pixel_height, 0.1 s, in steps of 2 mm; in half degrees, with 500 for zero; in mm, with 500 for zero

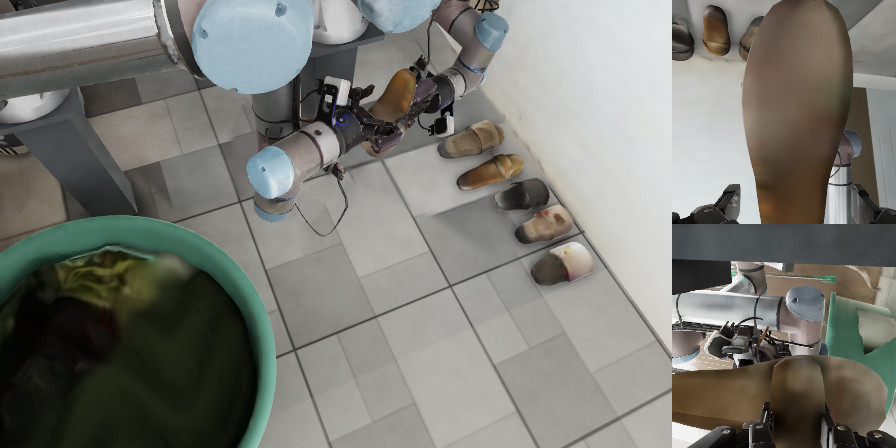R 180 740 625, -71 -20 -67, -21 98 -7, 36. L 148 656 589, 72 15 68, -68 -5 73, 87. Camera 1003, 6 90 44, 100 -7 0

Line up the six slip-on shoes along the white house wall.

R412110118519498472464 L384109178490509505501
